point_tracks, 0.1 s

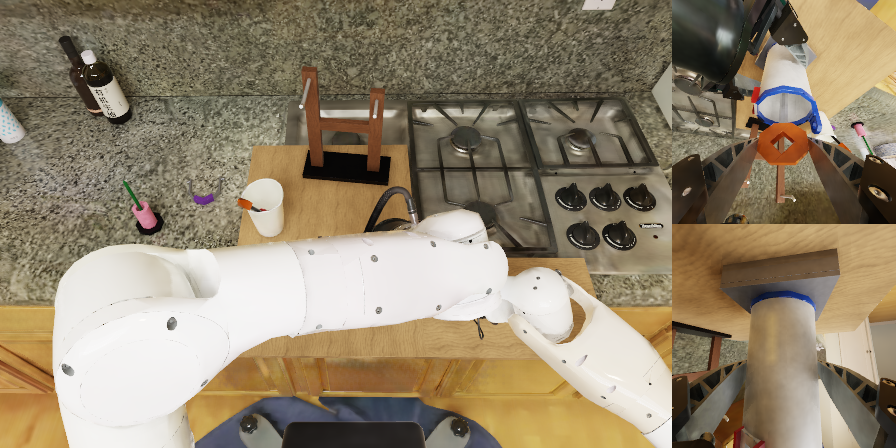R 68 88 863, -79 -9 60, -46 74 -49, 75. L 64 21 776, -23 -6 97, -93 31 -20, 51. Camera 877, -3 -57 -82
0: (434.3, 283.2, 0.791)
1: (384.1, 252.3, 0.886)
2: (362.2, 293.9, 0.839)
10: (401.6, 244.6, 0.659)
11: (355.0, 243.8, 0.769)
12: (394.8, 230.3, 0.783)

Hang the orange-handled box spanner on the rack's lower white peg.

0: (434.3, 283.2, 0.791)
1: (379.5, 261.0, 0.876)
2: (367.1, 284.5, 0.850)
10: (401.6, 244.6, 0.659)
11: (366.6, 239.9, 0.773)
12: (383.6, 234.1, 0.779)
